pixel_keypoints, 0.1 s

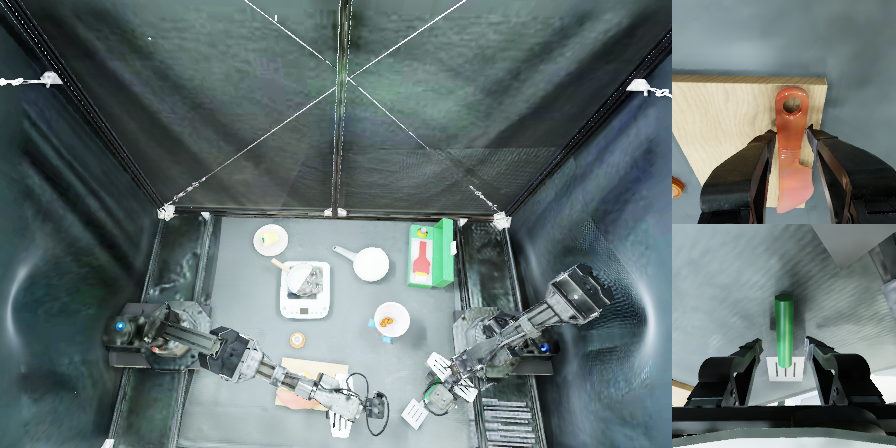R 287 478 1150, -31 65 69, 72 63 -27, 43. L -12 507 1126, -18 36 92, -7 93 -37, 22. Camera 1263, 3 -43 -90

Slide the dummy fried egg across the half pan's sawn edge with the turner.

R619720509591729513610756510 L503769500495771503496759496
